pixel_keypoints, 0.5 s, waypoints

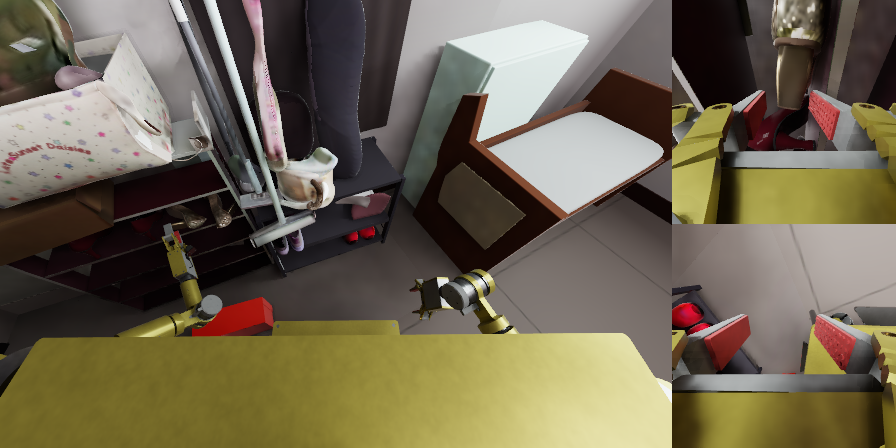R 297 293 867, -16 43 89, -2 90 -44, 71. L -609 26 849, -50 -79 36, -11 47 88, 49. Base. Camera 596, 0 -55 -83

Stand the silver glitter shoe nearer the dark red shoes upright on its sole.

R594608500576595503579636497 L347550499343517505332502495 B500500500
